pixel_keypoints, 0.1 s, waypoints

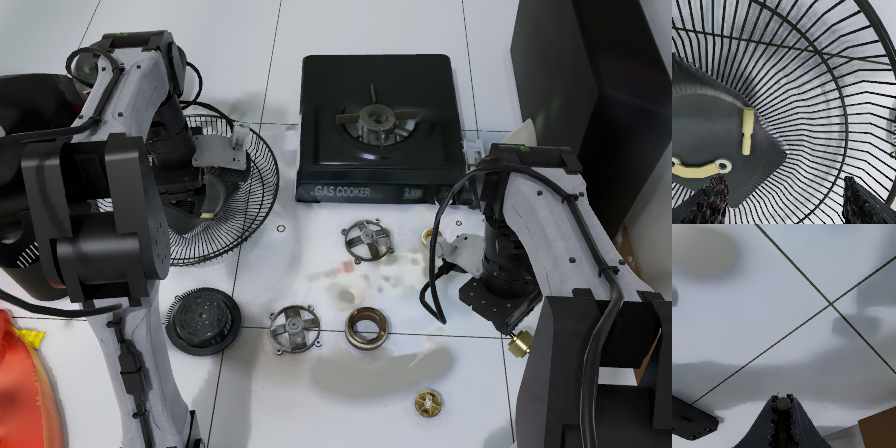R 211 127 729, 15 71 69, 74 -54 40, 6. L -207 -39 846, 7 59 80, 10 80 -60, 57. Camera 779, 0 -56 -83

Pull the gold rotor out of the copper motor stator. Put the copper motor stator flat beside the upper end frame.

R660551508655646514662629512 L320359511351465522355420504
